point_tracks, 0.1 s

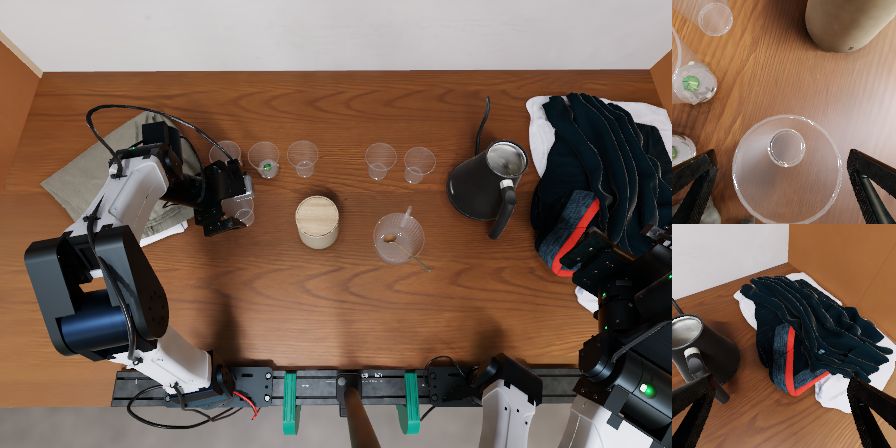R 417 41 535, 50 -50 71, 81 55 -19, 95. L -208 -40 769, 47 16 87, 23 93 -29, 94. Camera 786, 0 -33 -94
0: (626.4, 306.0, 0.450)
1: (584.3, 230.2, 0.546)
2: (660.1, 274.8, 0.524)
10: (190.4, 191.2, 0.664)
11: (241.1, 230.2, 0.752)
12: (232.9, 180.4, 0.785)

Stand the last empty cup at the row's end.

0: (626.4, 305.7, 0.450)
1: (584.2, 230.1, 0.546)
2: (660.2, 274.7, 0.524)
10: (192.2, 192.1, 0.670)
11: (242.5, 230.6, 0.756)
12: (234.2, 183.8, 0.792)
